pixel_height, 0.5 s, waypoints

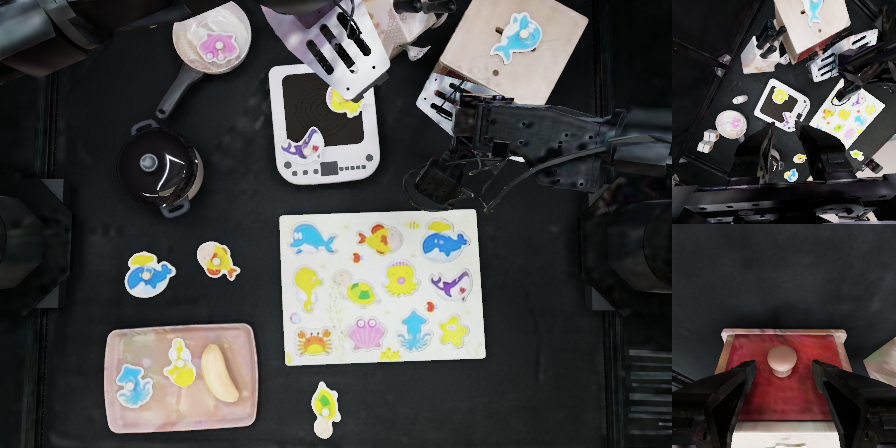R 206 612 204, 20 91 37, -88 0 47, 49. L 8 418 202, 25 95 18, 59 0 -81, 26. Camera 677, 2 100 7, 100 -2 0

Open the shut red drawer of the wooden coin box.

R475111057499501498500 L335044259499500500499
